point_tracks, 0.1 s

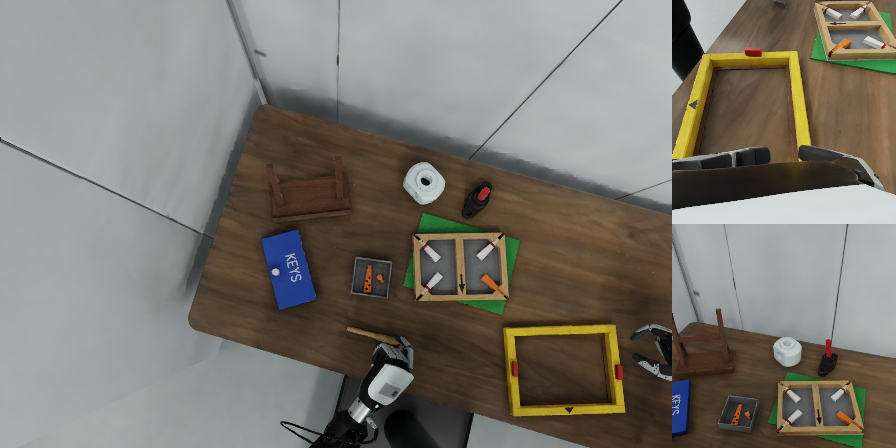R 649 266 1079, -75 8 65, 2 -99 14, 24, tips -54 130 170, -51 173 166, -38 120 98, -57 127 97, -78 130 93. L 121 268 1140, 6 -50 86, 85 -43 -30, 28, tips 62 127 171, 57 177 164, 42 123 105, 60 125 99, 80 126 100. Camera 1218, 0 -15 -99
0: (703.8, 352.1, 1.000)
1: (636.0, 357.6, 1.076)
2: (634.7, 336.5, 1.082)
3: (-0.054, 0.130, 0.170)
4: (-0.051, 0.173, 0.166)
5: (-0.038, 0.120, 0.098)
6: (-0.057, 0.127, 0.097)
7: (-0.078, 0.130, 0.093)
10: (390.9, 381.9, 1.036)
11: (398.5, 337.5, 1.132)
12: (379.7, 345.0, 1.147)
13: (0.062, 0.127, 0.171)
14: (0.057, 0.177, 0.164)
15: (0.042, 0.123, 0.105)
16: (0.060, 0.125, 0.099)
17: (0.080, 0.126, 0.100)

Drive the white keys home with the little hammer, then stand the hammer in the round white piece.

0: (703.7, 352.1, 1.001)
1: (636.0, 358.4, 1.076)
2: (634.6, 335.8, 1.082)
10: (394.5, 378.0, 1.028)
11: (399.7, 335.5, 1.130)
12: (380.7, 347.7, 1.145)
13: (0.061, 0.127, 0.171)
